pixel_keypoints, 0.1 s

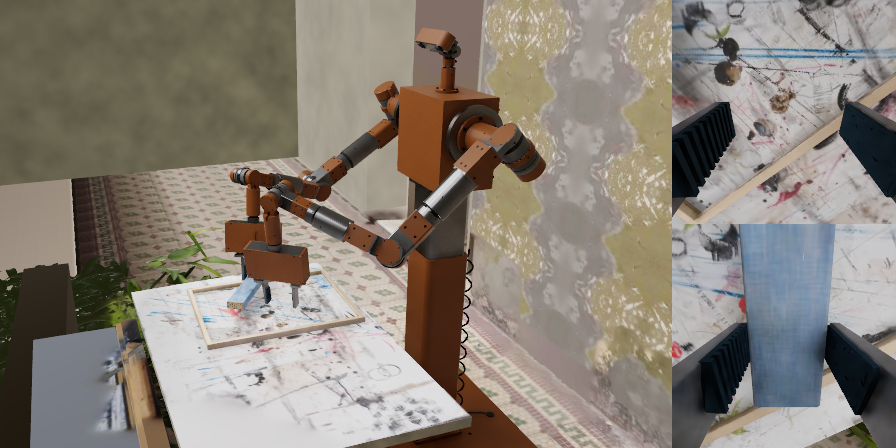R -240 152 1942, -2 98 18, -98 -5 19, 47. L -143 198 1749, 6 87 49, 95 11 -30, 70. Camera 864, 0 -94 -34

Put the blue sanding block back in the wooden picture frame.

R420518496425579499417578493 L442552505464612507428606503
